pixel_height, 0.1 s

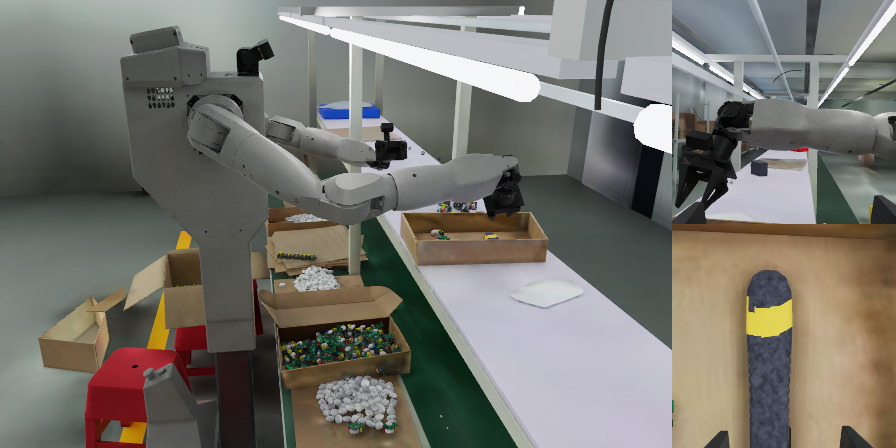R 468 557 1599, 14 77 62, 99 -17 -1, 43. L 207 443 2003, 19 -46 -87, -98 -2 -20, 64. Camera 1115, 0 34 94, 100 0 0

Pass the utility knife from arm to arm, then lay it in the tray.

R494208592511501490501 L396145672500500500501
